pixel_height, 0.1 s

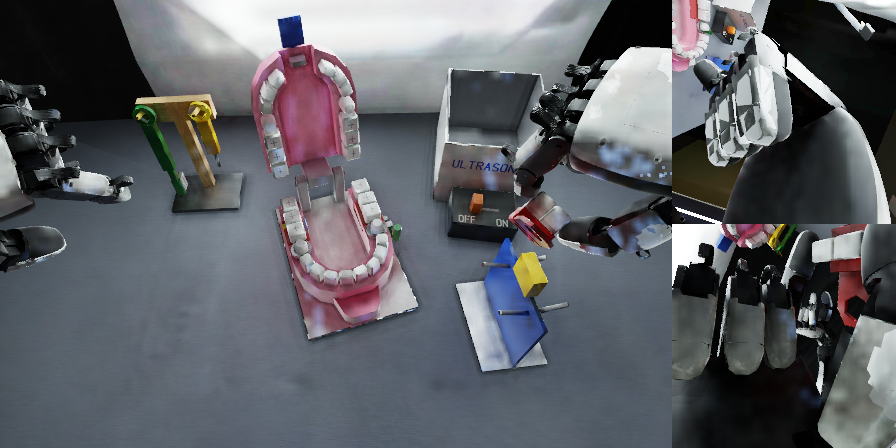R 172 296 225, -53 85 -7, 63 33 -70, 32, tips 38 101 70, 40 44 76, 25 72 4, 39 72 -9, 54 69 -26. L -235 279 222, 40 92 0, 86 -37 35, 54, tips 28 -109 71, 31 -32 74, 17 -69 6, 32 -69 -7, 46 -70 -20. Camera 485, -4 81 59, 100 5 0

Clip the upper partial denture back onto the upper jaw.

R510212192511484492468 L084216205500500499505t500500500i500499500
